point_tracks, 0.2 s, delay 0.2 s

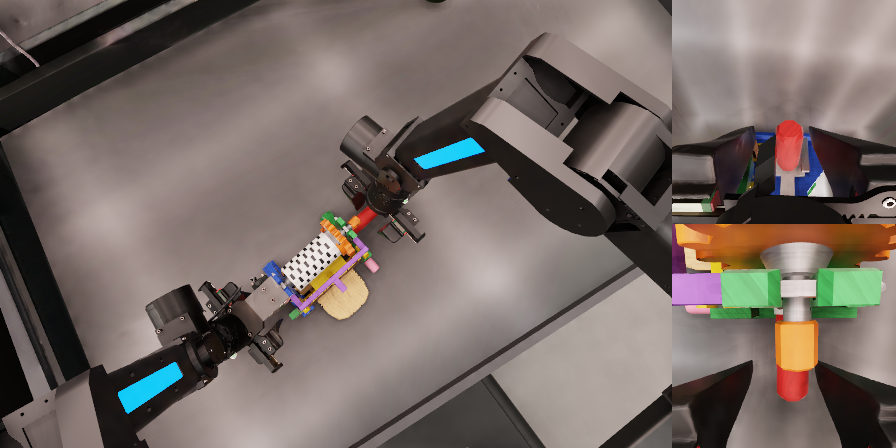R 60 -10 756, -17 35 92, -67 -73 16, 53. L -118 145 724, 36 -15 92, -67 -72 15, 53. Camera 767, -1 -19 -98
0: (389.1, 189.7, 0.645)
1: (384.1, 233.7, 0.750)
2: (356.1, 203.6, 0.762)
10: (222.9, 338.3, 0.614)
11: (252.2, 294.2, 0.730)
12: (280.3, 326.8, 0.719)

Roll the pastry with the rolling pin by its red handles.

0: (386.0, 187.2, 0.640)
1: (379.7, 233.4, 0.743)
2: (351.1, 202.5, 0.754)
10: (222.8, 337.3, 0.611)
11: (252.2, 291.7, 0.726)
12: (280.9, 324.3, 0.716)
